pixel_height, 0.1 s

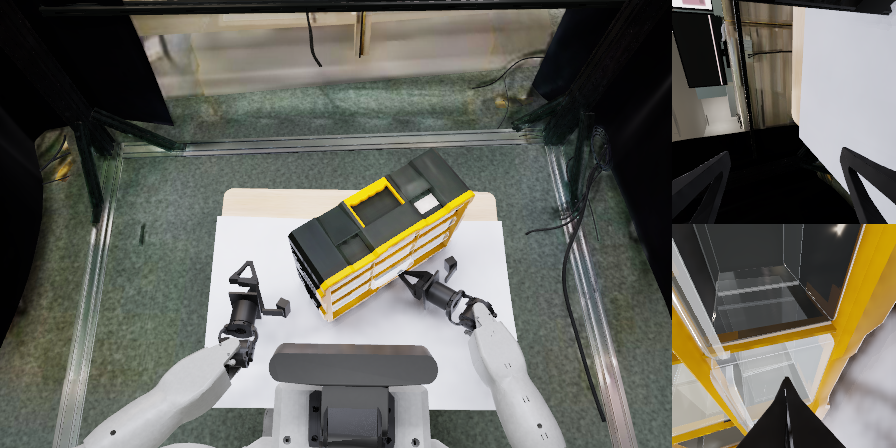R 155 1215 395, -77 26 59, 15 96 -23, 0. L -223 1157 372, 4 34 94, -2 94 -34, 89. Camera 1280, -1 91 40, 100 1 0

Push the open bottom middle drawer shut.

R401270068500501500500
